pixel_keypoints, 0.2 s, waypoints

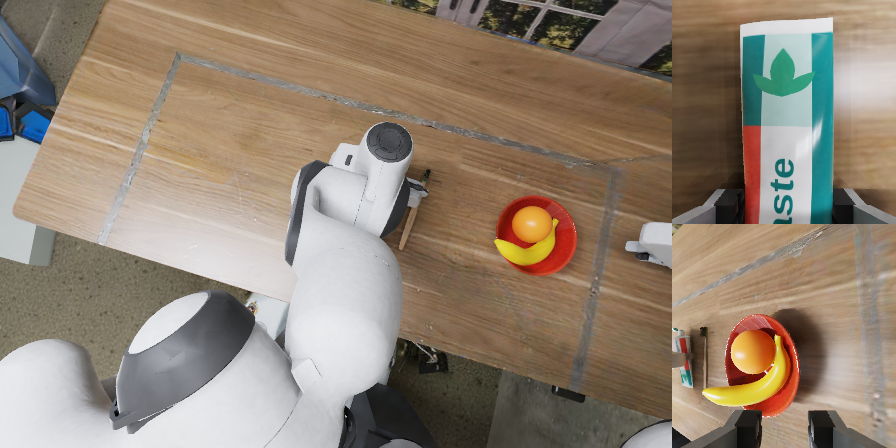R 532 48 705, -51 -4 86, 79 37 48, 26. L 77 -74 875, -1 17 99, -94 -33 5, 47. Camera 865, 0 -17 -99

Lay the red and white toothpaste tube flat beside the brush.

R877552501796535503806546499 L540425498517441499552459498
